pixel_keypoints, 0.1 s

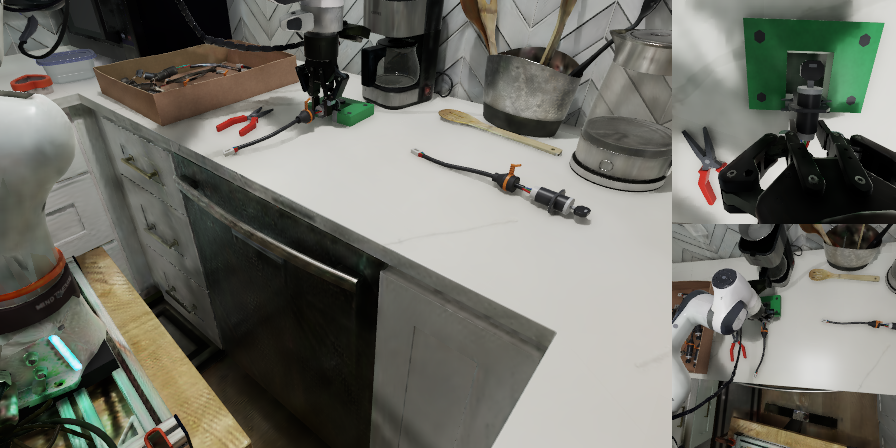R -33 -268 988, -1 82 58, 79 36 -50, 27. Camera 392, -2 -81 -58

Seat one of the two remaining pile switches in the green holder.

R485256508483334501490337514
